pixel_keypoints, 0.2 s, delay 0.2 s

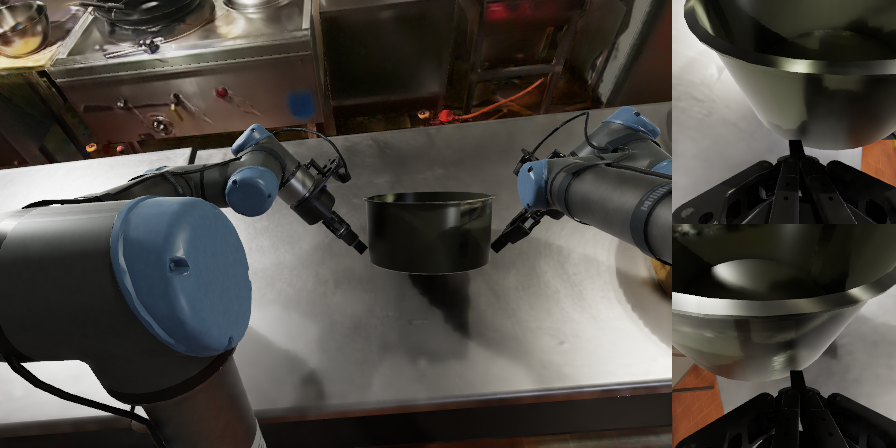R 323 43 854, -54 66 52, 47 -27 84, 0. L 50 48 883, 67 63 38, 28 26 -92, 0. Camera 827, -10 -62 -78

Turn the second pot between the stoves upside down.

R705459503657523498659518504 L486467503527525505525522498
